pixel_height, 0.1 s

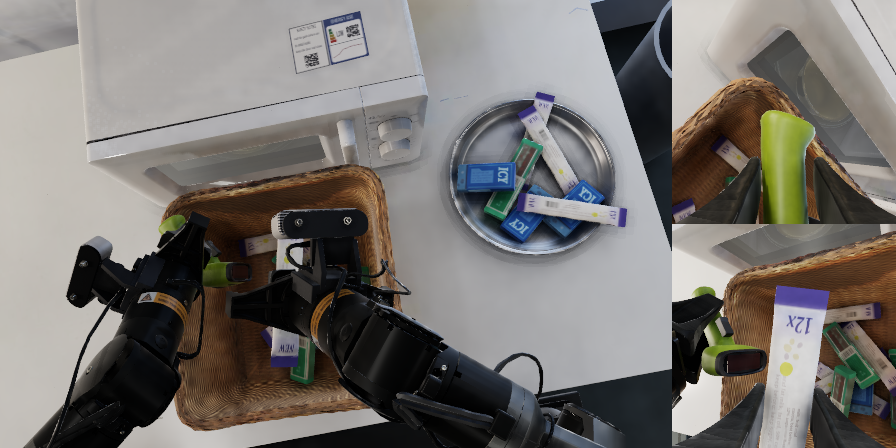R -106 588 63, -48 81 33, 87 49 6, 28. L -240 633 115, -8 74 67, 52 -54 66, 31. Camera 889, -10 97 21, 100 10 0

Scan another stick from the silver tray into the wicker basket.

R306292272500500500499 L186243257500500500469
